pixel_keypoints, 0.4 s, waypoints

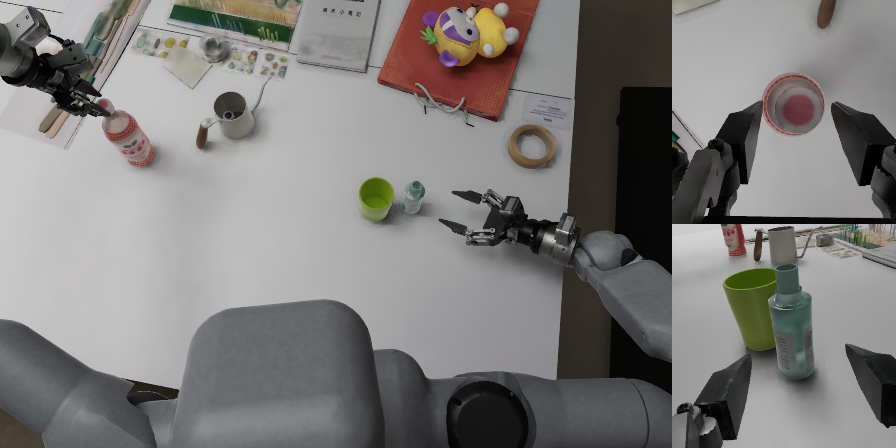R 231 -34 1142, -85 -32 42, 45 -85 28, 65. L -444 -227 1064, 30 13 94, 49 83 -27, 46. Camera 1159, -1 -31 -95

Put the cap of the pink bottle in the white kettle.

R671503500604504499622447501 L219286502269327508265315496
